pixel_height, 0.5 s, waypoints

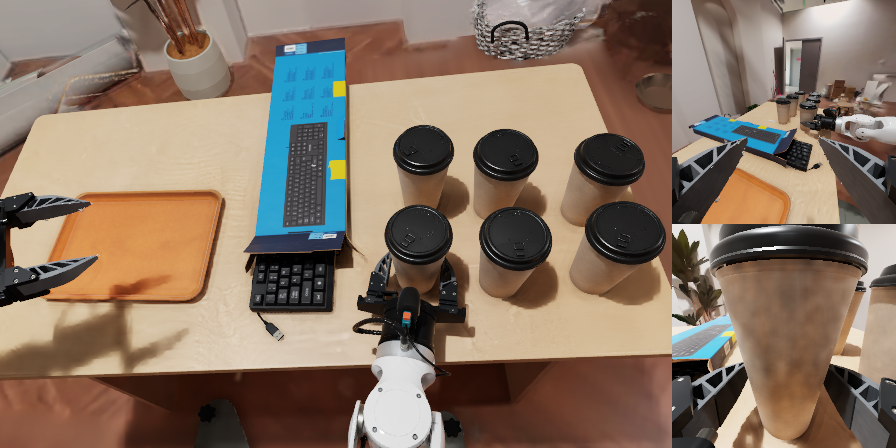R 40 657 335, 18 14 97, 98 0 -18, 74. L -378 467 303, 91 21 36, 36 0 -93, 83. Camera 703, -11 84 52, 99 13 0

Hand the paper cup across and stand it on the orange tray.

R416250076501496500488 L114230236501512498500
